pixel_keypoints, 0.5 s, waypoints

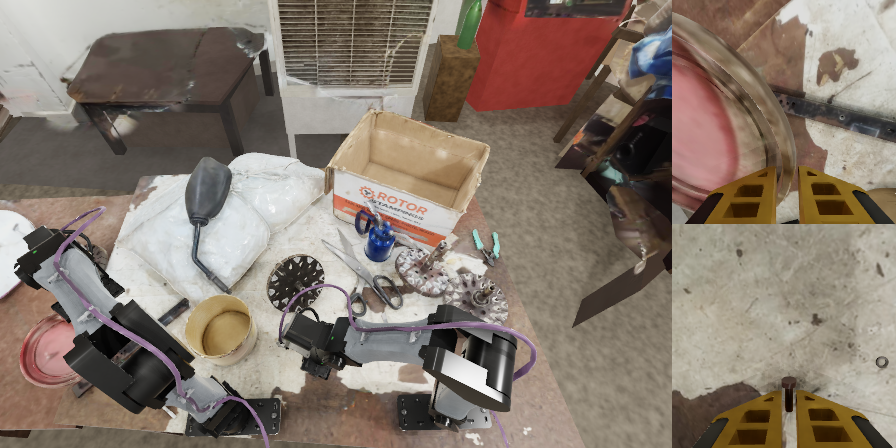R -54 319 843, -29 44 85, 36 -77 52, 3. L -496 195 733, -28 64 72, 50 -54 67, 8. Camera 899, 1 -56 -83

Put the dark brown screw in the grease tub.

R472652346457673367460662364 L251596501269634497260644504
